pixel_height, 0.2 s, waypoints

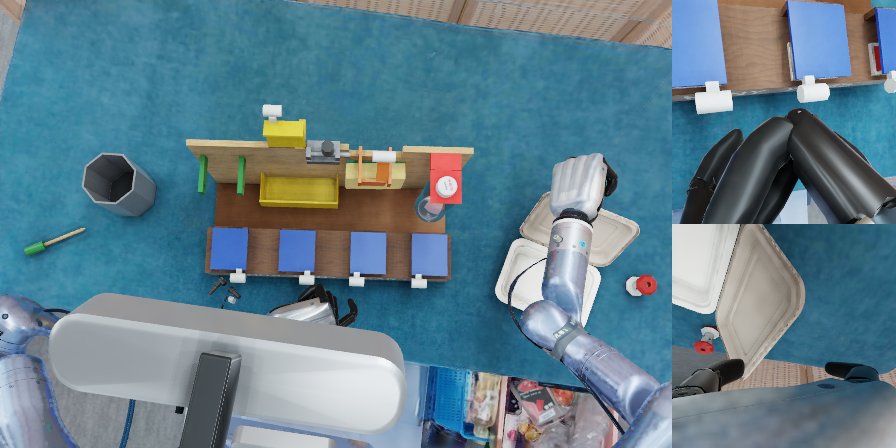R 420 935 219, 44 90 4, -11 1 99, 70, tips -21 81 131, -34 136 146, -35 76 91, -47 74 74, -60 69 60. L -10 987 43, 37 86 35, 93 -34 -14, 60, tips 12 86 131, 30 131 150, 31 83 91, 43 85 73, 56 79 58. Camera 1107, 0 98 17, 100 0 0

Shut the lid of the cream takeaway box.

R596193162494524508509t500499501i500501500 L312293137500500500505t500500500i500499500
